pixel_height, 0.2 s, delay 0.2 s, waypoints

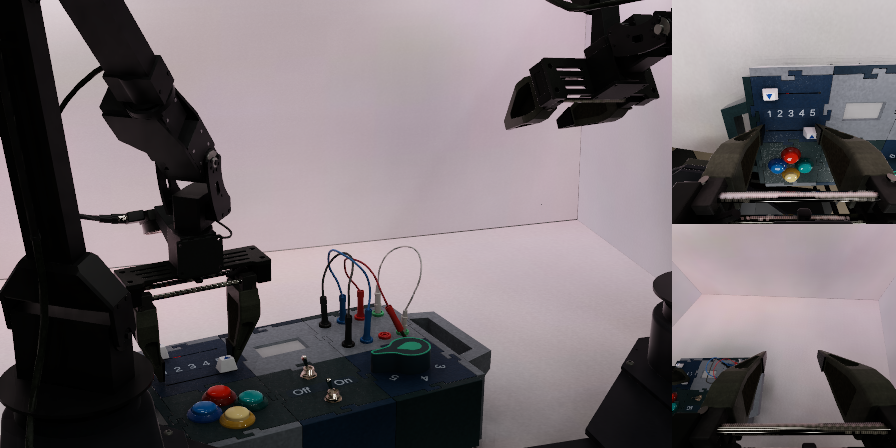R 232 270 1138, -46 58 68, 86 11 49, 69. L -138 470 957, 0 100 1, 89 -1 45, 69. Camera 572, 0 33 95, 100 0 0

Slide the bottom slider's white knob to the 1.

R545118303500500500500 L156369099497500501500
